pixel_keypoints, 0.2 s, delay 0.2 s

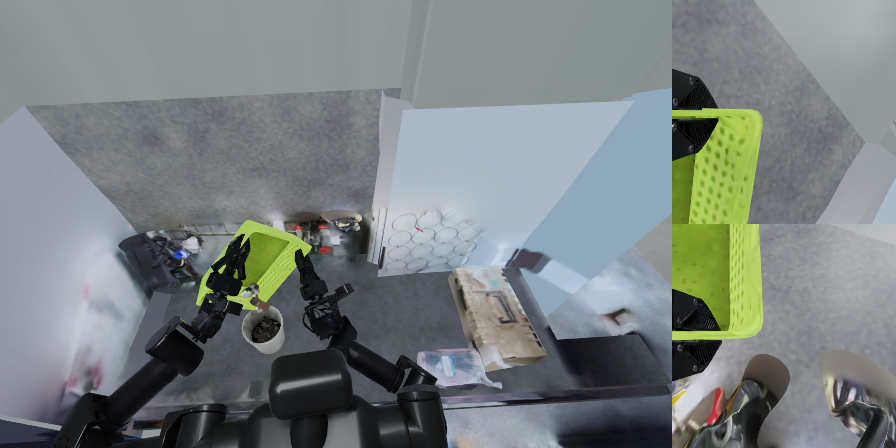R -123 102 1034, -39 -86 33, 49 11 86, 6. L -270 44 871, 30 -91 30, 71 42 56, 6. Camera 1188, -2 -65 -76

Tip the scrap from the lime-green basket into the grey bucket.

R480606494468555488471555479 L394598481416540466410537471
